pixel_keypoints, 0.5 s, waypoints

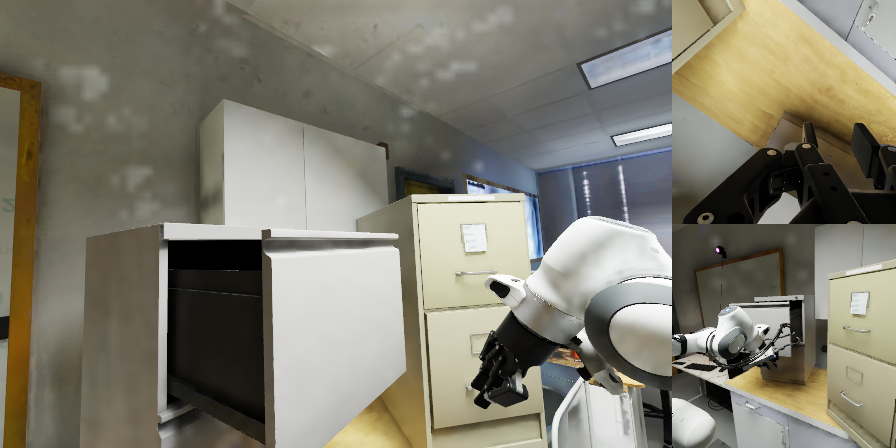R 255 296 509, -32 86 39, -29 30 -91, 33. Camera 73, -4 -100 8

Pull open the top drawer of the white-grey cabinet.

R676583434605607474614654486
